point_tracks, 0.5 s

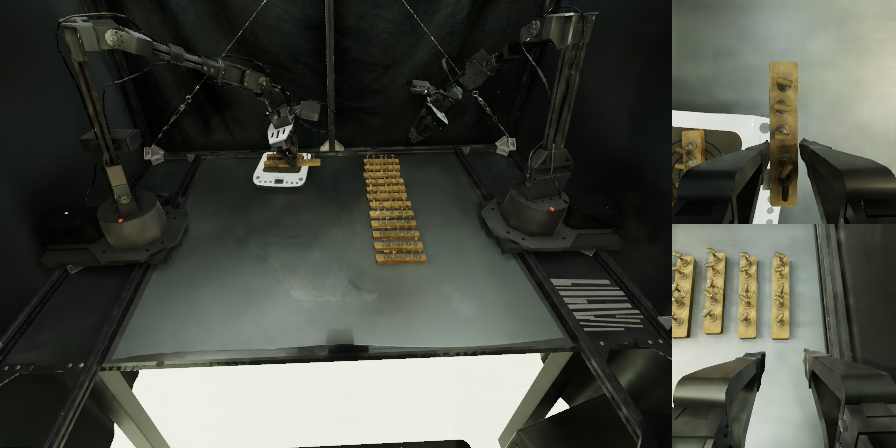R 239 -270 1148, -63 61 48, 0 -62 79, 27. L -112 -170 1000, 35 71 61, 1 65 -76, 22. Camera 588, -1 -79 -62
0: (443.1, 107.0, 1.090)
1: (414.5, 139.9, 1.129)
2: (411.9, 133.2, 1.166)
10: (274.4, 121.8, 0.926)
11: (293.8, 165.1, 0.984)
12: (295.0, 156.9, 1.016)

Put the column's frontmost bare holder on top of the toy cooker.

0: (443.1, 107.1, 1.091)
1: (414.5, 139.9, 1.129)
2: (411.9, 133.3, 1.166)
10: (259.5, 117.6, 0.975)
11: (277.6, 158.1, 1.038)
12: (278.4, 154.7, 1.054)
